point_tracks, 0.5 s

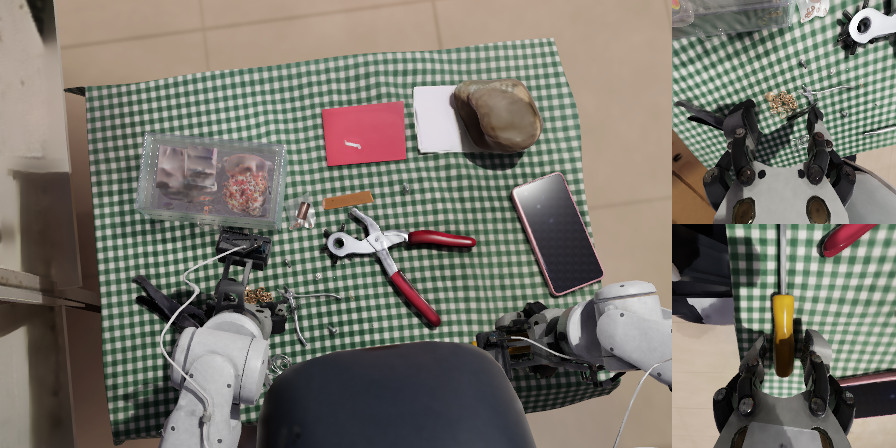R 255 174 1276, -43 21 88, -15 -98 16, 49. L -116 110 1246, 7 -22 97, 98 17 -3, 67. Camera 1301, 0 -15 -99
0: (565.7, 335.8, 1.170)
1: (515.8, 367.5, 1.270)
2: (507.2, 319.9, 1.281)
10: (239.5, 329.9, 1.130)
11: (284.4, 306.6, 1.245)
12: (224.3, 295.7, 1.248)

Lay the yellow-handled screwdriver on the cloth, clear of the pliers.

0: (590.5, 332.4, 1.115)
1: (536.5, 366.1, 1.216)
2: (527.3, 315.5, 1.227)
10: (239.5, 329.9, 1.130)
11: (284.6, 306.6, 1.245)
12: (224.2, 295.8, 1.248)
